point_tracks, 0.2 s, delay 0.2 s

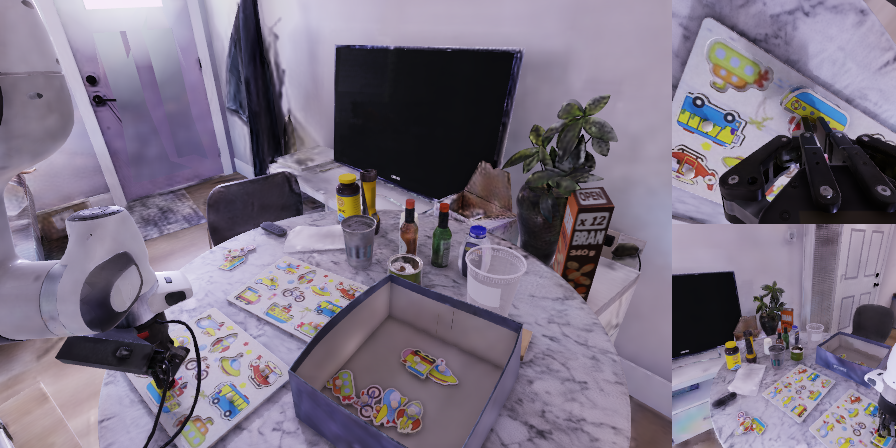R -310 285 685, 6 88 48, -98 -5 22, 12. Camera 599, -6 -88 -48
0: (145.0, 332.3, 0.628)
1: (172.8, 382.5, 0.681)
2: (157.3, 380.1, 0.688)

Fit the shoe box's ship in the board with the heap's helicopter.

0: (149.9, 339.8, 0.637)
1: (174.0, 388.2, 0.692)
2: (164.4, 386.7, 0.696)
